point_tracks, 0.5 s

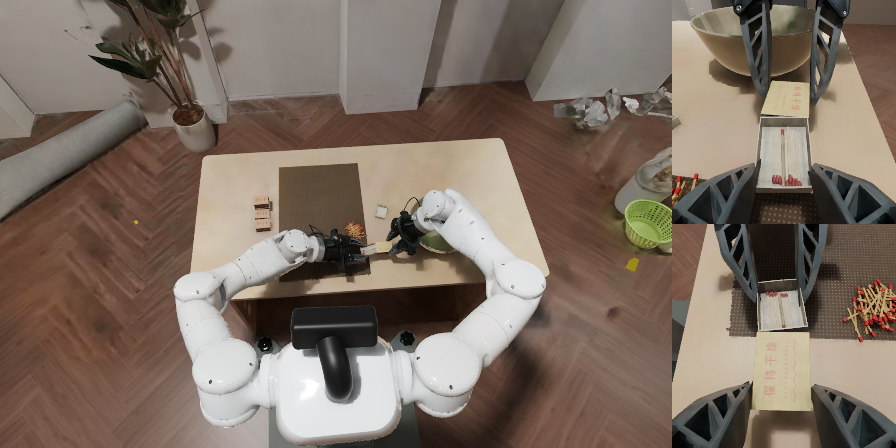R 171 75 1324, -50 46 73, -9 -87 49, 37. L 83 90 1326, 86 8 50, 20 85 -48, 32. Camera 1262, -1 -49 -87
0: (412.0, 230.4, 1.236)
1: (389.8, 254.8, 1.311)
2: (387.2, 239.2, 1.338)
10: (329.5, 250.0, 1.266)
11: (363.4, 258.8, 1.314)
12: (359.7, 244.7, 1.338)

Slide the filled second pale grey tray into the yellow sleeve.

0: (412.0, 230.6, 1.237)
1: (389.9, 254.8, 1.311)
2: (387.4, 239.7, 1.338)
10: (333.0, 247.2, 1.259)
11: (365.1, 258.0, 1.312)
12: (362.1, 244.7, 1.336)
